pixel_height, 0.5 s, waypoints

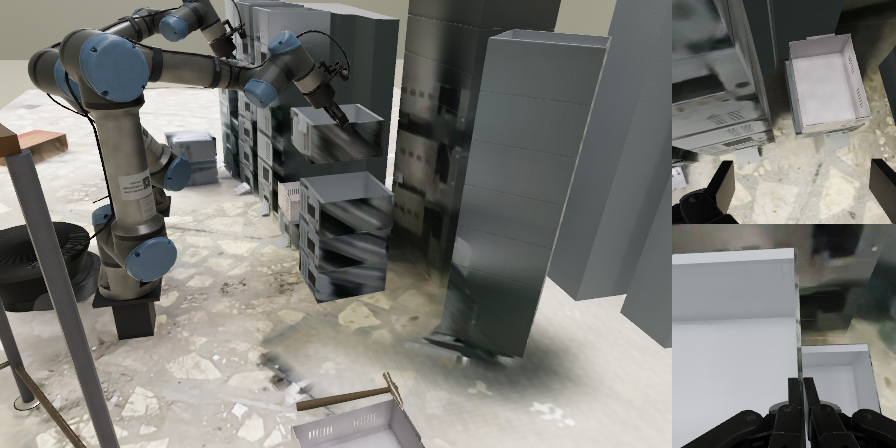R 47 393 1380, 58 77 27, 36 5 -93, 5. L -302 346 1729, 47 87 12, 23 2 -97, 88. Camera 910, 2 45 89, 100 -3 0

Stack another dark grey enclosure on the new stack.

R360158465500500500495
